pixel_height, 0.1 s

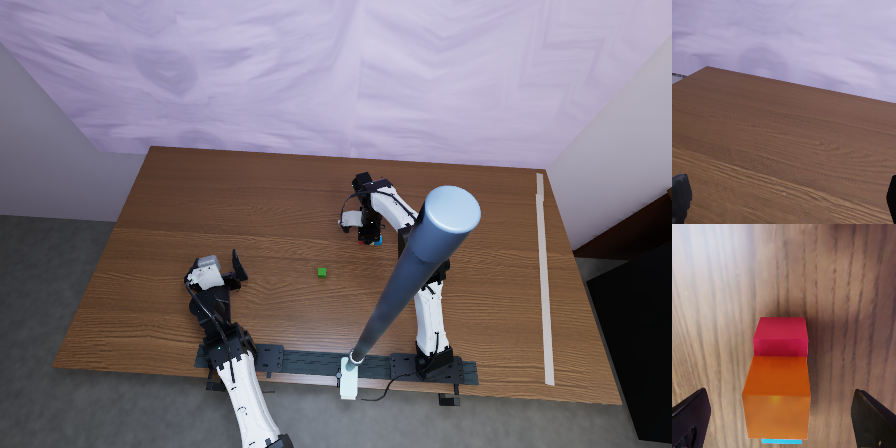R 126 957 497, 1 100 -1, 5 1 100, 65. L -300 803 340, -23 11 97, 97 -7 24, 96. Camera 1009, 2 87 49, 100 -2 0

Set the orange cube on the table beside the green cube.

R367235045500501500491 L217258206500500500501
